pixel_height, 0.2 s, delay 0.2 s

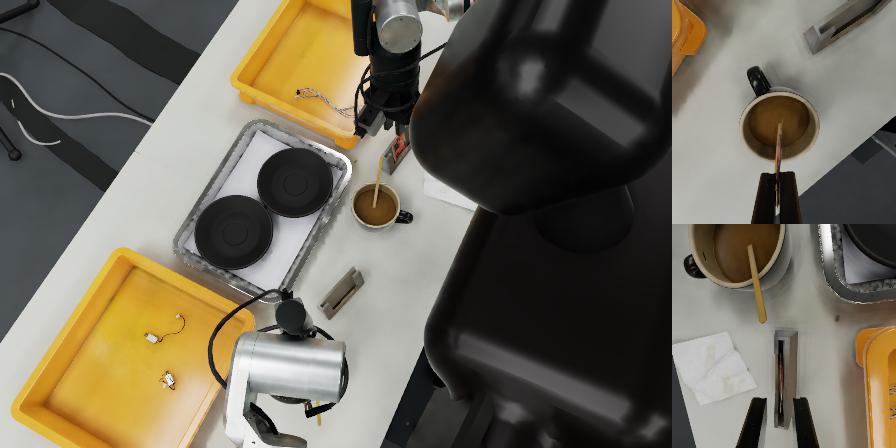R 115 850 487, 9 95 -29, -79 25 57, 18. L -45 811 23, 4 100 1, 97 -4 25, 2. Camera 959, 0 95 31, 100 0 0

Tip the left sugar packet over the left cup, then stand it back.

R394125109500500500501 L320325150496550491498
